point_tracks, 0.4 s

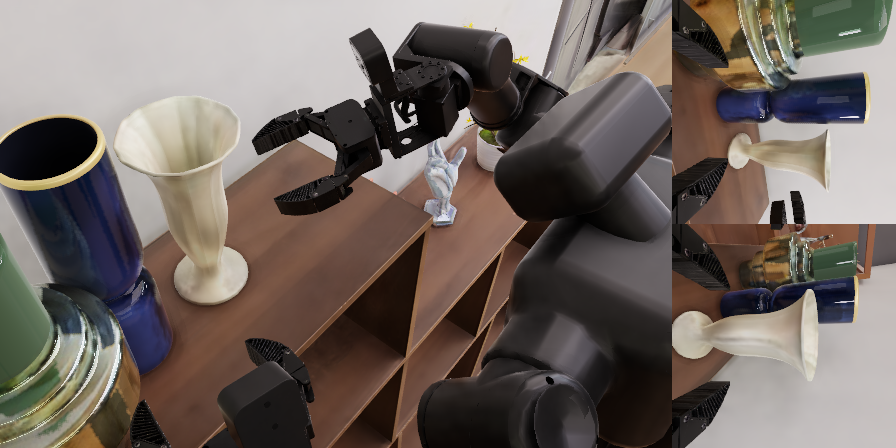R -98 -55 772, -91 41 -3, -33 -69 64, 105. L -138 144 603, -58 -37 72, 80 -42 42, 105. Camera 1077, 0 -68 -73
0: (345.1, 140.9, 0.776)
1: (270.5, 213.9, 0.732)
2: (245.6, 148.9, 0.813)
10: (254.4, 450.0, 0.517)
11: (249.8, 339.2, 0.630)
12: (134.6, 406.8, 0.577)

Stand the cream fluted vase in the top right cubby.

0: (338.2, 144.0, 0.774)
1: (263.1, 217.4, 0.731)
2: (238.9, 151.9, 0.811)
